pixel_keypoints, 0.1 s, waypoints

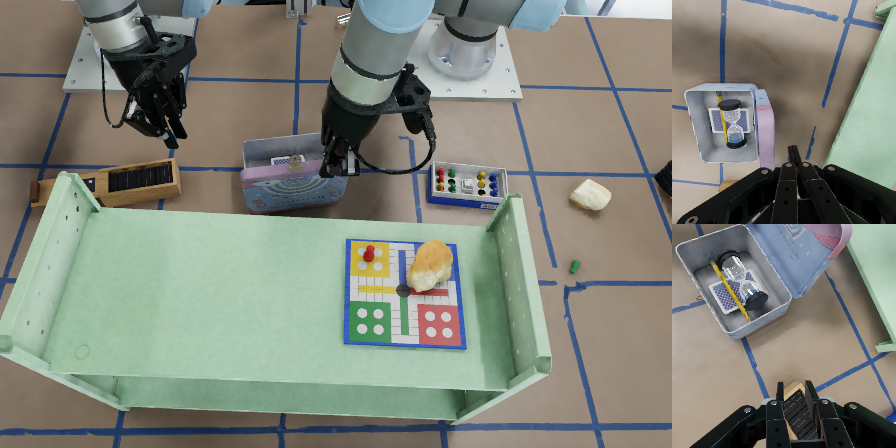R -272 -147 841, 18 69 70, -36 71 -61, 26. L -12 -79 739, -25 51 82, 20 86 -47, 1. Camera 807, 5 -49 -87

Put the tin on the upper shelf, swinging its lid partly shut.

R368274574402363545379381550 L514338499494429501491415498
